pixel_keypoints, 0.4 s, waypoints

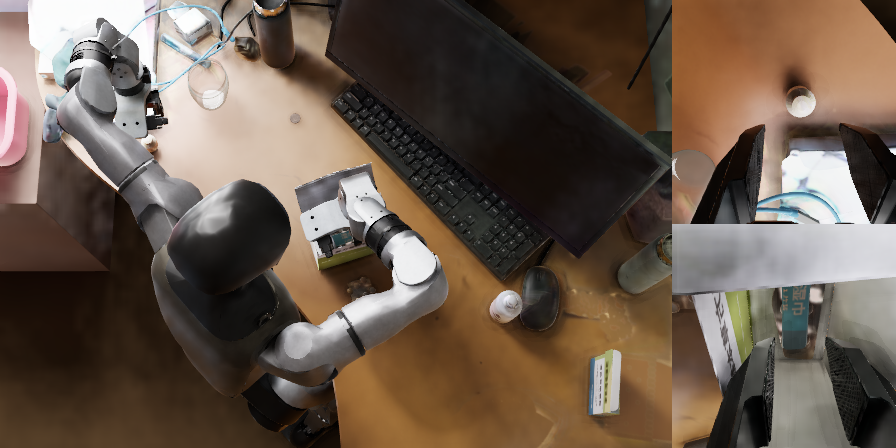R 34 5 1524, 0 27 96, -31 -91 25, 28. L -325 -164 1551, 3 50 87, -99 12 -3, 45. Camera 1528, 0 -27 -96

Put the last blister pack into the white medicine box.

R522475500526529499516484501 L293288500288359500330351500
